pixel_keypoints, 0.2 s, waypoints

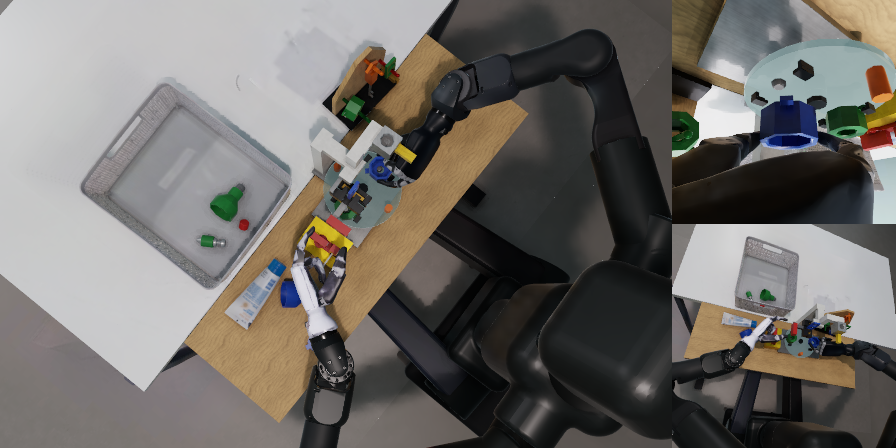R 92 -117 1277, -65 9 76, 1 99 -11, 46, tips -30 90 162, -35 153 177, -32 94 110, -52 98 108, -68 101 103. L -12 36 1160, 59 -81 0, -81 -59 6, 57, tips -7 103 161, -6 180 165, 9 105 109, 27 109 111, 48 115 108. Camera 1351, 0 -10 -99

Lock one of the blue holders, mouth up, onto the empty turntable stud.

R589398509545406507545419511t500500500i500500500 L455608500476510500511549500t500500500i500499500l500500500
